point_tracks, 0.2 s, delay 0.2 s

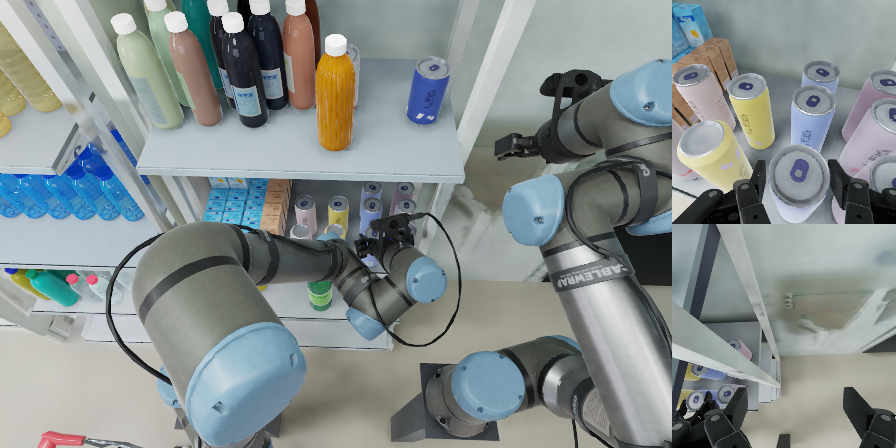R 358 -128 740, 0 5 100, 100 6 0, 88. L 96 29 987, -22 -27 94, 96 -23 16, 61. Camera 983, 1 -53 -85
0: (559.6, 140.8, 0.620)
1: (495.3, 155.5, 0.741)
2: (551.7, 158.9, 0.740)
10: (390.1, 250.8, 0.875)
11: (388.7, 231.5, 0.994)
12: (358.7, 239.0, 0.981)

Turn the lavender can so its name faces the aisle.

10: (383.1, 249.7, 0.865)
11: (381.1, 233.1, 0.981)
12: (367.5, 234.1, 0.979)
